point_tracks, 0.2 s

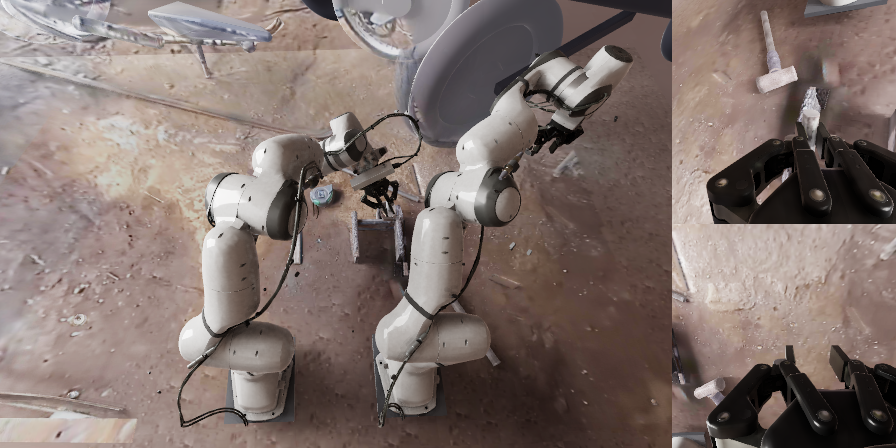R 646 -233 1172, -1 47 88, 100 0 2, 46. L 174 -42 1236, 47 80 37, -88 42 22, 17. Camera 1269, 1 -46 -89
0: (565.6, 121.4, 1.066)
1: (533.8, 148.7, 1.171)
2: (554.8, 148.8, 1.172)
10: (373.4, 180.2, 1.191)
11: (384.1, 213.6, 1.240)
12: (394.4, 208.8, 1.232)

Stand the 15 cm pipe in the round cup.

0: (565.5, 121.3, 1.066)
1: (533.7, 148.7, 1.171)
2: (554.7, 148.8, 1.172)
10: (375.2, 177.4, 1.202)
11: (389.5, 209.9, 1.241)
12: (395.1, 206.8, 1.238)
